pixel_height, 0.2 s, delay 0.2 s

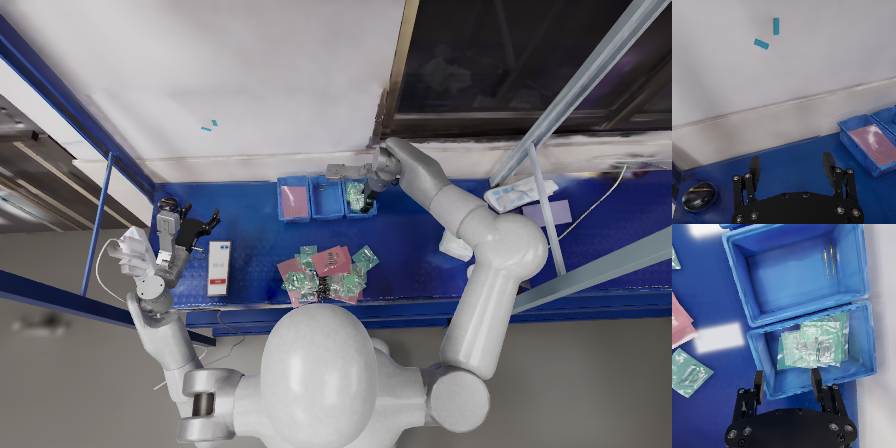R 85 1074 497, -20 98 6, 11 -4 99, 53. L -358 966 414, 20 27 94, 98 1 -21, 71. Camera 1163, 0 93 36, 100 0 0

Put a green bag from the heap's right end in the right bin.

R365213089497533509510
